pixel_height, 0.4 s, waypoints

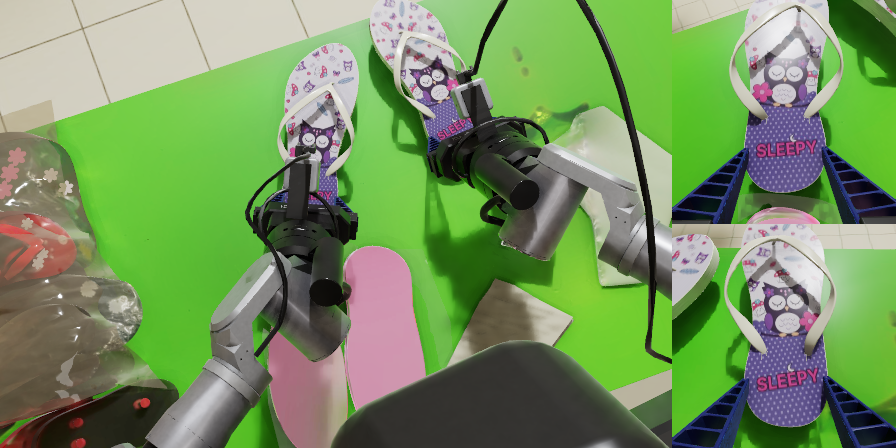R 169 1128 405, -28 74 62, 91 1 41, 70. L -37 1130 304, 5 74 68, 100 0 -7, 72. Camera 1171, 0 97 23, 100 0 0

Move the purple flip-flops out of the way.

R489123037499505499489 L338197037499510500490
